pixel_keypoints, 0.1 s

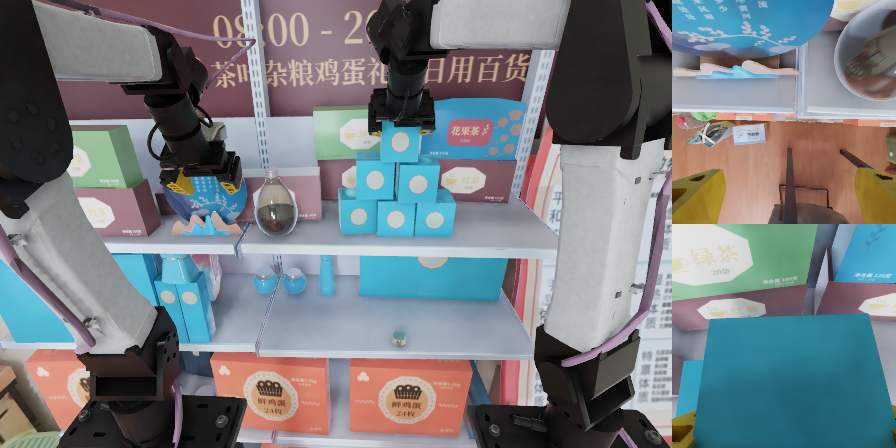R 125 -185 669, 11 28 95, 99 0 -11, 65. L -229 -65 616, 2 58 81, 100 -2 -2, 68. Camera 670, -2 -88 -47

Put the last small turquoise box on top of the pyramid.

R569290475550350478574349486 L350368500398446500353447500
